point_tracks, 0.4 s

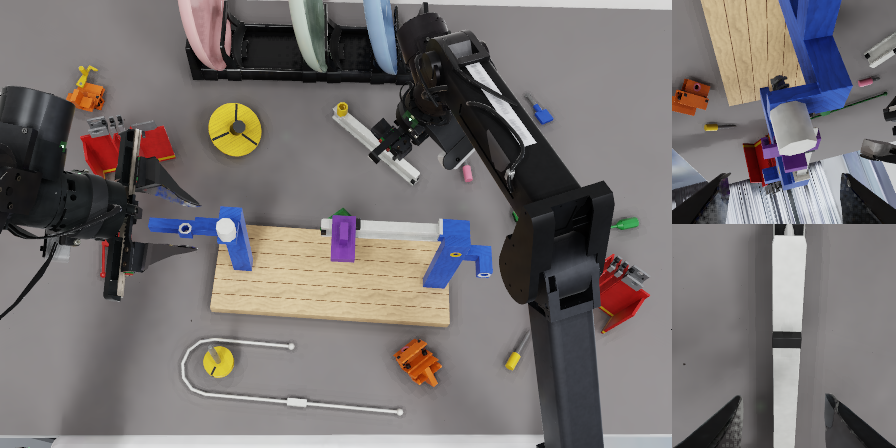R 89 -130 930, -22 22 95, -70 64 -31, 34. L -160 2 663, 66 16 73, 4 -98 19, 44. Camera 853, 4 -42 -91
0: (422.0, 107.0, 0.816)
1: (406.1, 128.1, 0.938)
2: (382.3, 149.2, 0.922)
10: (81.5, 205.5, 0.575)
11: (190.8, 197.4, 0.669)
12: (185.9, 255.3, 0.657)

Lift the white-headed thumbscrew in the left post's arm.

0: (420.4, 107.6, 0.815)
1: (404.2, 129.1, 0.937)
2: (381.1, 149.8, 0.921)
10: (90.0, 194.7, 0.590)
11: (193.6, 197.8, 0.686)
12: (193.8, 248.3, 0.664)
